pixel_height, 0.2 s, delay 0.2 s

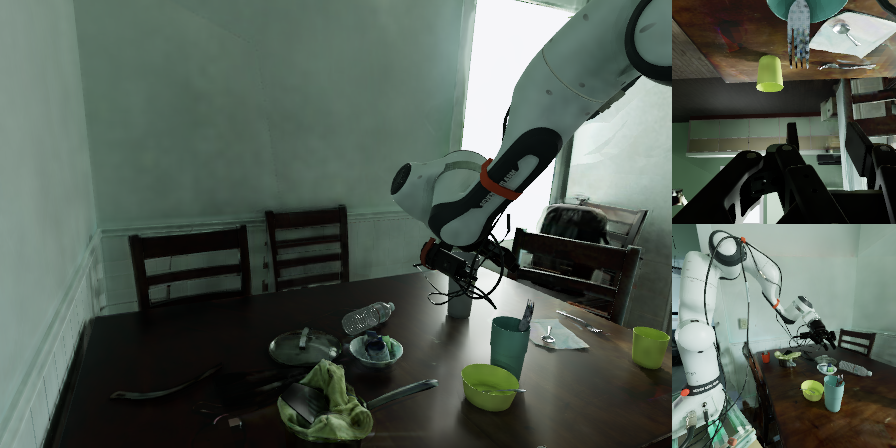R 388 282 884, 76 58 28, -33 -2 95, 40. Camera 573, 1 22 98, 100 -2 0

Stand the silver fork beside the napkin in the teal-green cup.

R506267287497499500501
